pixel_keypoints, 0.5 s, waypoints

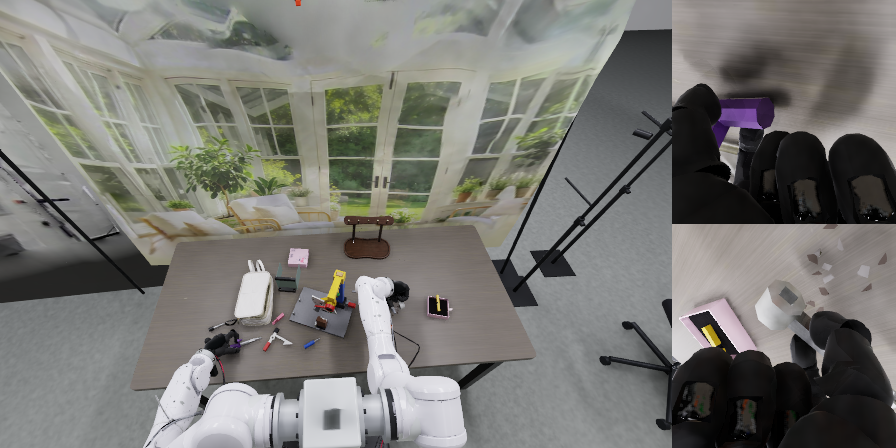R 273 327 1321, 4 69 73, -95 26 -19, 7, tips -9 -142 202, -1 -148 191, -10 -118 108, 4 -116 106, 15 -113 97. L -403 497 1230, 69 39 61, -36 -54 76, 28, tips -17 139 198, -4 162 186, -8 128 111, 4 125 96, 20 119 86. Camera 1268, -1 -65 -76

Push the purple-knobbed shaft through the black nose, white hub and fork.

R565589500564611499560611501t500500500i500500500m500500500r500500500l500500500 L374674499401678491402684508t506505498i503494496m500500500
